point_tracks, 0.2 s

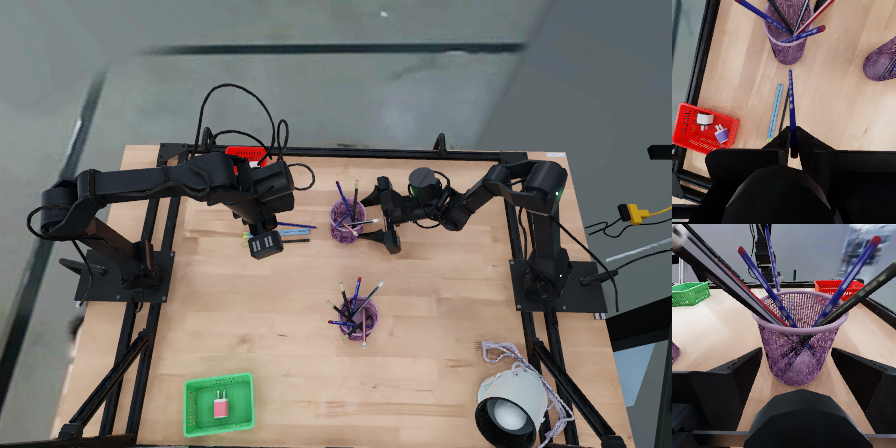R 59 -8 1081, -94 20 28, -7 -90 42, 77. L -142 -2 944, 22 30 93, 27 90 -35, 6. Camera 1036, 2 -40 -92
0: (407.8, 210.7, 1.048)
1: (361.6, 238.8, 1.060)
2: (358.0, 203.5, 1.102)
10: (247.1, 204.0, 0.833)
11: (271.2, 228.3, 0.940)
12: (268.6, 217.5, 0.949)

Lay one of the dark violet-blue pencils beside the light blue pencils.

0: (407.7, 210.6, 1.048)
1: (360.8, 231.2, 1.069)
2: (358.7, 210.6, 1.093)
10: (239.1, 209.1, 0.865)
11: (265.9, 232.4, 0.970)
12: (264.8, 224.2, 0.977)
